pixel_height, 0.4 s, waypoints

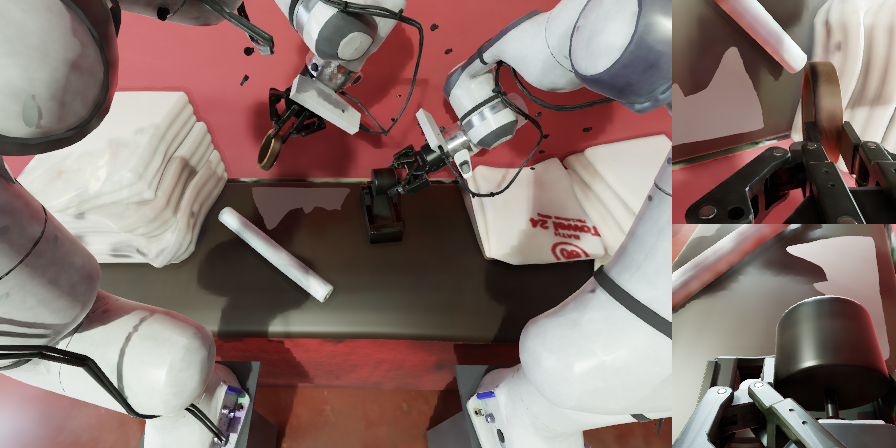R 125 597 619, -81 57 -11, -11 2 99, 74. L -129 417 584, -61 79 2, -79 -60 -9, 20. Camera 728, -1 78 63, 100 2 0

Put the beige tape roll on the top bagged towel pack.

R386181130502501502460 L248133332498502529480
